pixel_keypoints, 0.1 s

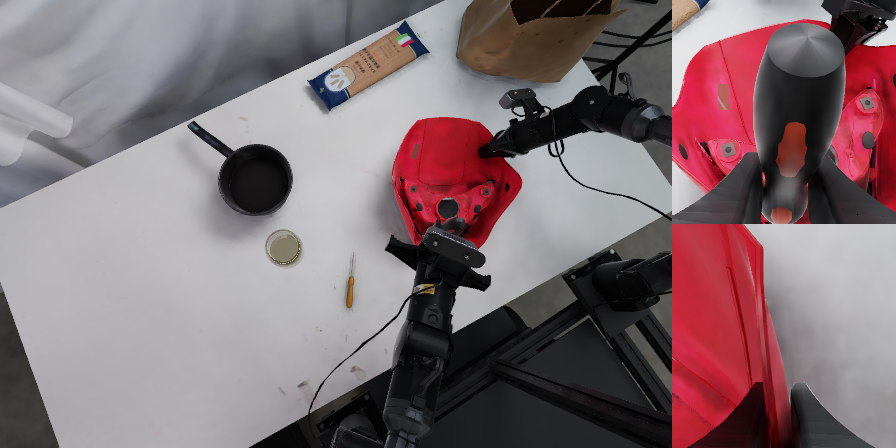R 321 -156 871, -53 17 83, 79 -25 55, 8. L 176 12 672, 30 -66 69, 92 39 -3, 19. Camera 896, 0 -19 -98

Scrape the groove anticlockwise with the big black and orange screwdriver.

R703361500647393502653390498 L596589558614509542604502540
